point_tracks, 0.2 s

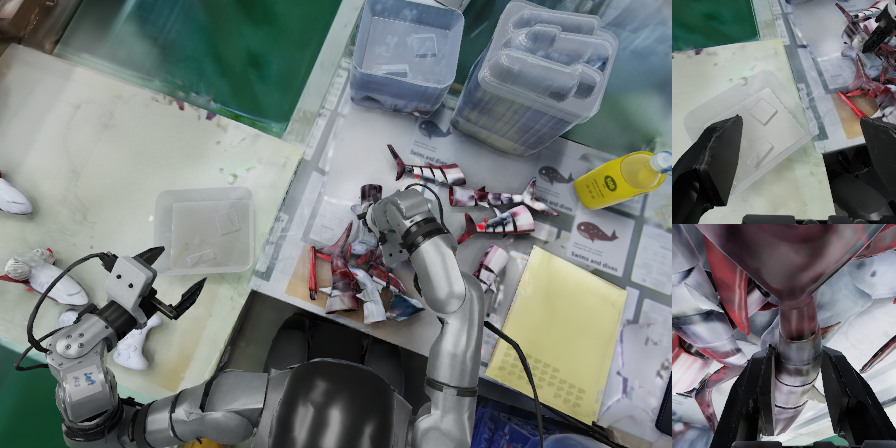R 79 -10 836, -8 3 100, -94 32 -9, 29. L -241 67 622, 46 -54 70, 83 54 -13, 80. Camera 858, 2 -20 -98
0: (386.2, 216.3, 0.716)
1: (385.3, 215.4, 0.838)
2: (363.2, 223.0, 0.833)
10: (113.4, 322.4, 0.537)
11: (205.1, 285.3, 0.615)
12: (154.7, 249.5, 0.629)

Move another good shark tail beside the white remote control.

0: (387.6, 216.9, 0.703)
1: (380.2, 218.8, 0.823)
2: (371.1, 222.0, 0.822)
10: (113.3, 322.4, 0.537)
11: (205.1, 285.2, 0.615)
12: (154.5, 249.4, 0.629)
